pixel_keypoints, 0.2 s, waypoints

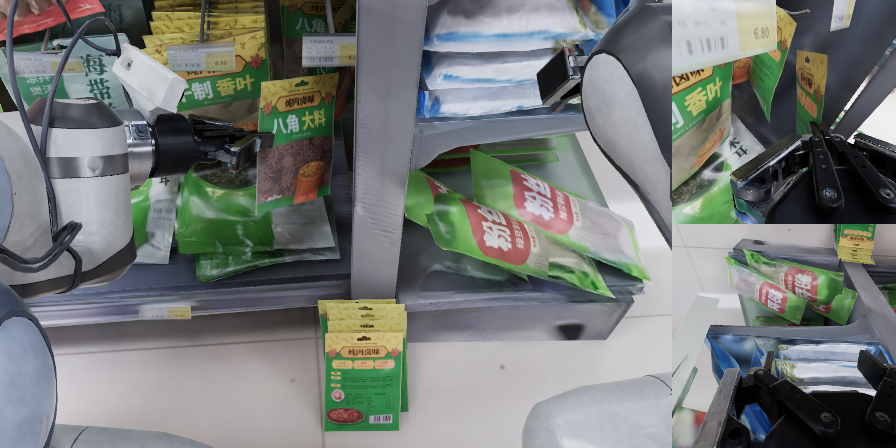R 261 -126 691, -2 19 98, -99 12 -4, 88. L -95 -110 902, 78 -12 61, 59 43 -68, 4. Camera 1130, 0 -62 -78

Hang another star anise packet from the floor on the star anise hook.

L360337490449339491441330487
